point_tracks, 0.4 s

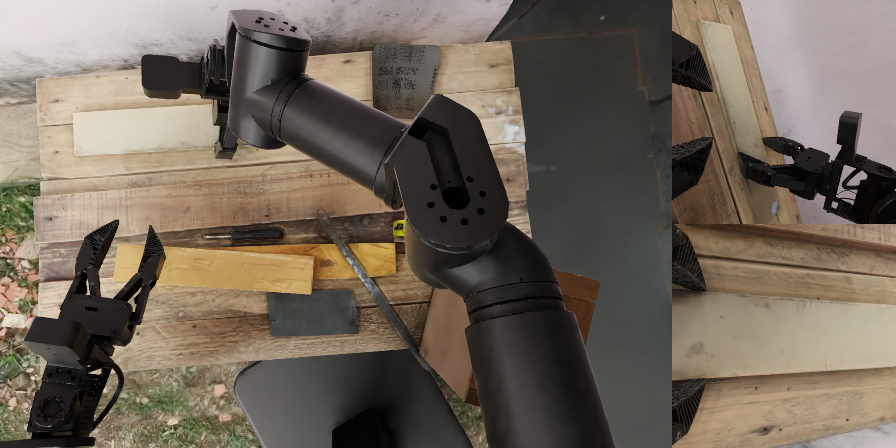R -214 -174 774, -41 10 90, -6 -99 9, 78. L -296 5 630, 8 -87 49, 97 18 14, 44. Camera 758, 0 -8 -100
0: (230.0, 103.2, 0.666)
1: (218.2, 153.7, 0.770)
2: (216.2, 100.8, 0.778)
10: (105.4, 306.2, 0.571)
11: (156.7, 231.4, 0.635)
12: (111.0, 223.6, 0.625)

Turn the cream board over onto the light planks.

0: (227.8, 103.4, 0.663)
1: (215.8, 142.5, 0.769)
2: (214.4, 111.4, 0.774)
10: (105.5, 306.1, 0.571)
11: (157.0, 231.3, 0.635)
12: (111.0, 223.5, 0.625)
